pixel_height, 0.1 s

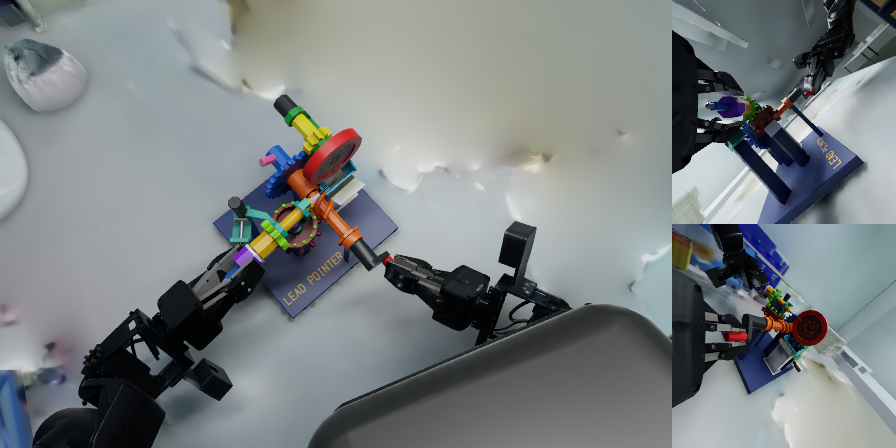R 90 784 134, -83 34 45, 54 69 48, 16. L -121 726 133, 72 -2 69, -50 68 54, 40. Camera 907, 0 97 25, 100 0 0

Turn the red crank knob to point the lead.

R398270123500500500484 L245263184480501480501
